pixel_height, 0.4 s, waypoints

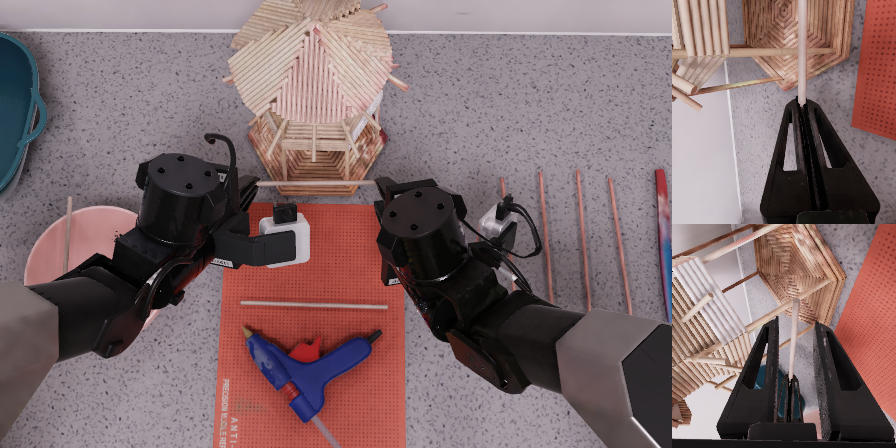R 61 758 264, -27 62 74, 0 76 -64, 20. L -78 776 282, 36 65 67, 1 71 -70, 3. Camera 857, 2 95 30, 100 -2 0

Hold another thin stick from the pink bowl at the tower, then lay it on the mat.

R385198099500500500501 L260186075508502500497
